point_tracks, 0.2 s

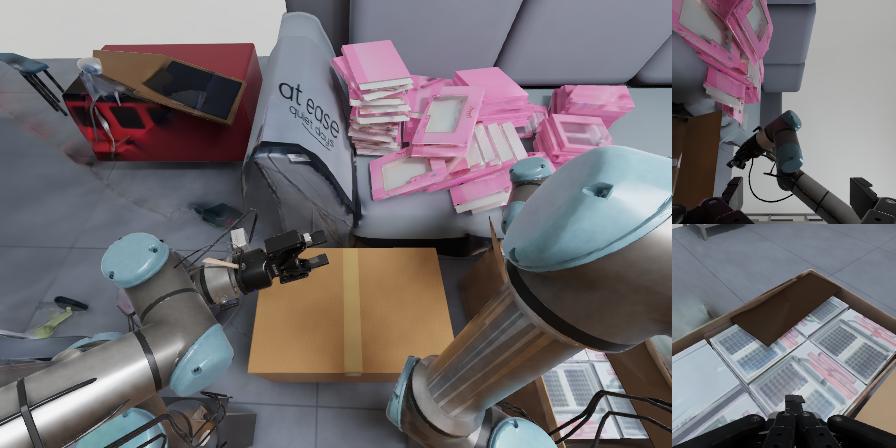R 566 122 753, 49 78 40, -68 63 -38, 0. L -17 45 556, 95 -28 17, -1 -53 -85, 87. Camera 778, -1 -53 -85
0: (547.0, 235.8, 0.704)
1: (557.7, 268.6, 0.756)
2: (554.7, 273.9, 0.749)
10: (264.7, 267.2, 0.536)
11: (325.9, 233.8, 0.511)
12: (327.9, 260.0, 0.601)

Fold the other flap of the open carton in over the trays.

0: (502.4, 247.0, 0.656)
1: (520.3, 269.6, 0.721)
2: (520.1, 277.0, 0.711)
10: (264.7, 267.2, 0.536)
11: (325.9, 233.7, 0.510)
12: (328.0, 260.1, 0.601)
